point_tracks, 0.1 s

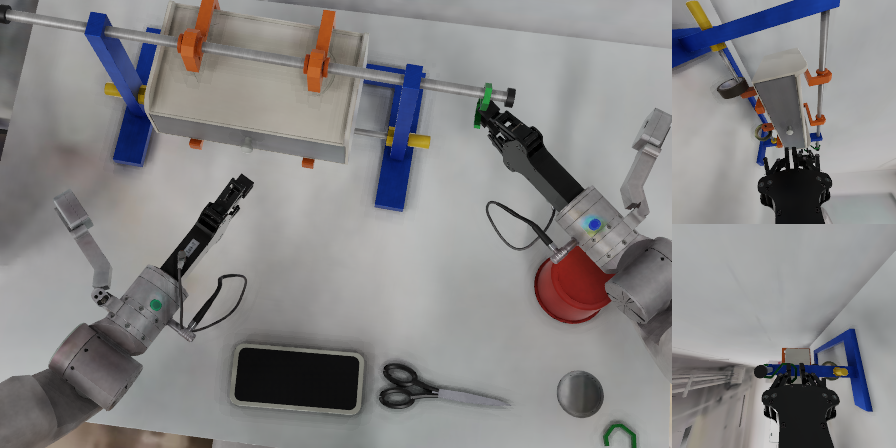R 176 -124 991, -65 -74 18, 2 22 97, 16. L -109 -42 998, 56 -77 31, 18 -26 -95, 6. Camera 1100, 0 -26 -97
0: (563.4, 192.4, 0.969)
1: (492.5, 110.6, 0.974)
2: (487.6, 121.3, 1.008)
10: (177.0, 268.6, 0.961)
11: (242.4, 184.0, 0.986)
12: (240.8, 190.7, 1.011)

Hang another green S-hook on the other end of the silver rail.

0: (568.7, 199.4, 0.969)
1: (497.6, 117.5, 0.973)
2: (492.5, 128.1, 1.008)
10: (177.0, 268.6, 0.961)
11: (242.4, 184.0, 0.986)
12: (240.8, 190.6, 1.011)
